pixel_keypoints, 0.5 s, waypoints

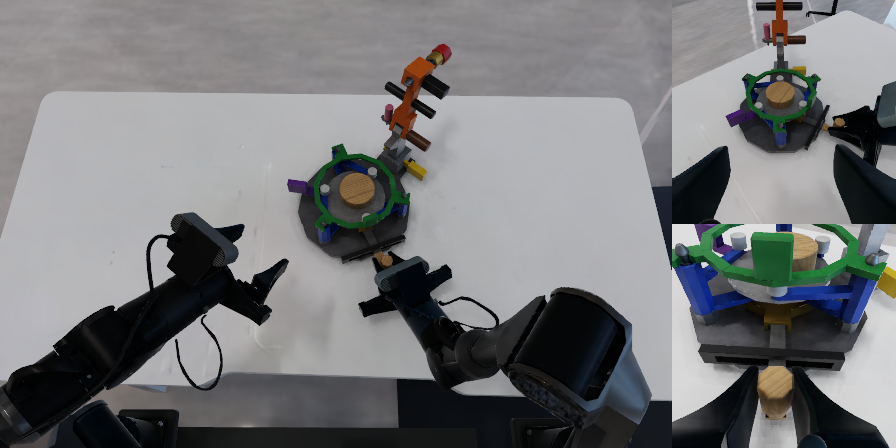R 83 64 857, -36 -54 76, 91 -38 16, 20. L -101 34 659, 54 -39 74, 77 58 -26, 69. Camera 852, -1 -40 -92

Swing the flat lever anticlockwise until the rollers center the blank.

R587629501542564501560551500 L350609500448573499395509501
